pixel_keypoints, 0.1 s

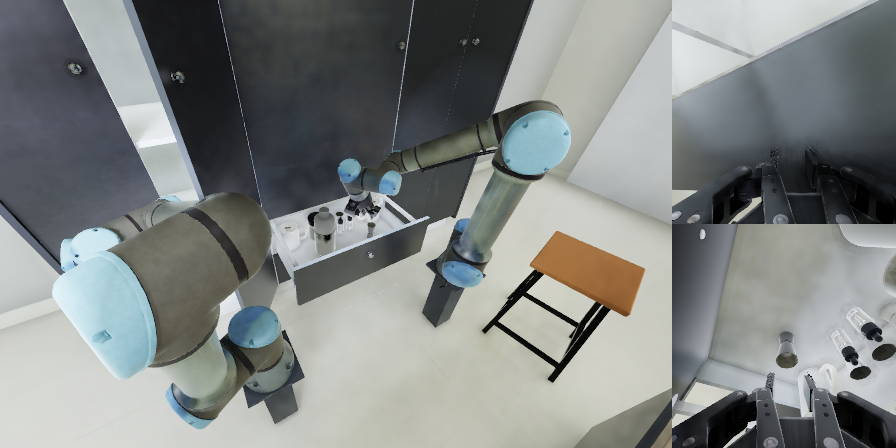R 134 -41 1112, 29 43 86, -81 -37 46, 35. L -352 76 793, 75 2 66, 50 -66 -56, 32. Camera 821, 0 -78 -63

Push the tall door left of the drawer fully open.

R526464500539490497525481503 L341543496390533499385546493
